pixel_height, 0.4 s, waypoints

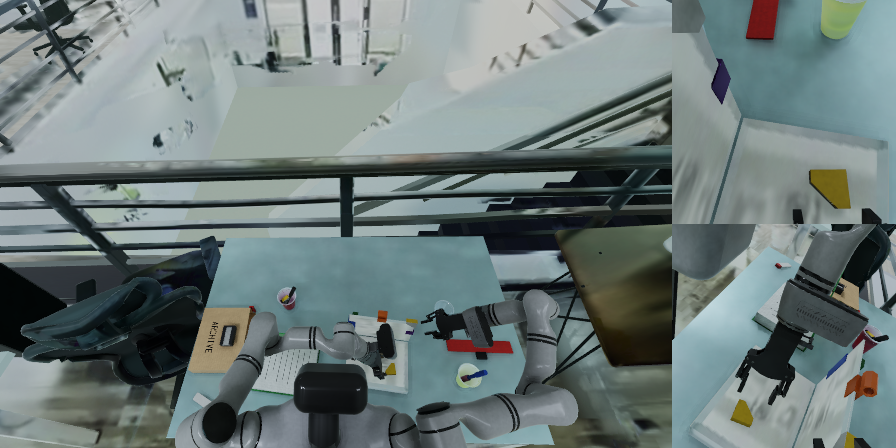R 254 972 362, -70 70 11, -26 -39 88, 30. L 121 1150 299, 39 92 2, 5 0 -100, 53. Camera 1233, -2 78 62, 100 3 0

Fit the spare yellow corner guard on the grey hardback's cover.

R428327261500500500499 L391368060499501499501
